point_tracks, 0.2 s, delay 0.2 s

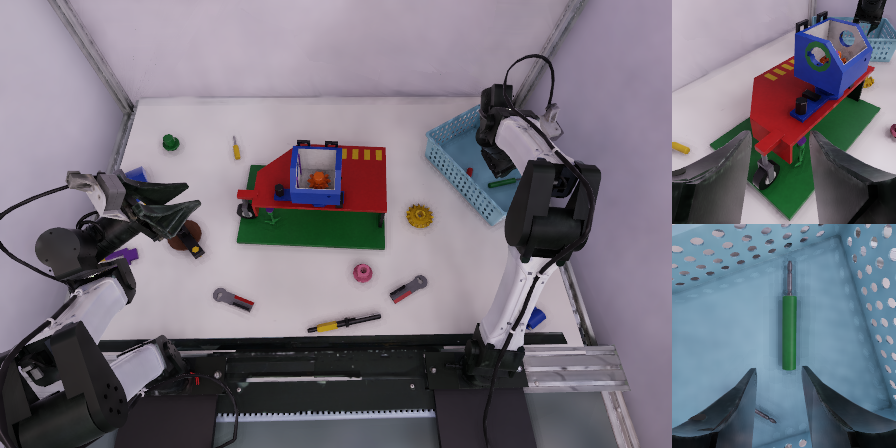R 412 -140 931, 64 14 75, 28 87 -40, 33. L -274 -53 687, 77 -62 18, 64 69 -35, 41. Camera 837, 1 -47 -88
0: (485.9, 153.8, 0.841)
1: (497.8, 158.8, 0.942)
2: (507.7, 176.1, 0.920)
10: (128.6, 236.1, 0.665)
11: (193.9, 206.2, 0.676)
12: (177.4, 184.3, 0.698)

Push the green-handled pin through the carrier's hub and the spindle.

0: (487.9, 156.4, 0.853)
1: (501.9, 163.4, 0.950)
2: (511.5, 180.5, 0.926)
